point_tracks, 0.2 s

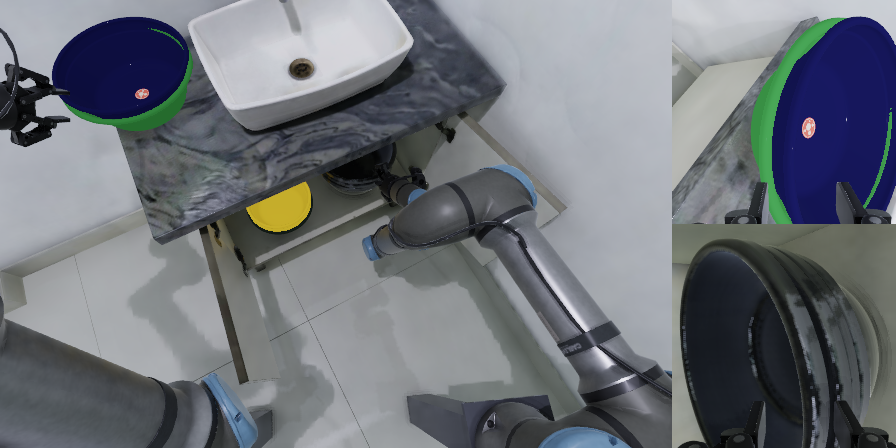R 145 -169 1285, -31 -38 87, 25 85 46, 48. L -541 -233 717, 20 -32 92, 25 -90 -37, 47. Camera 752, 0 -38 -93
0: (392.2, 185.9, 1.180)
1: (375.2, 167.4, 1.270)
2: (379.0, 184.9, 1.301)
10: (-3.5, 107.1, 0.606)
11: (61.1, 88.0, 0.705)
12: (62.0, 122.8, 0.729)

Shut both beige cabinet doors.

0: (394.1, 186.2, 1.165)
1: (376.8, 167.3, 1.254)
2: (380.6, 185.1, 1.285)
10: (-3.4, 107.1, 0.606)
11: (61.1, 87.9, 0.704)
12: (62.1, 122.9, 0.729)
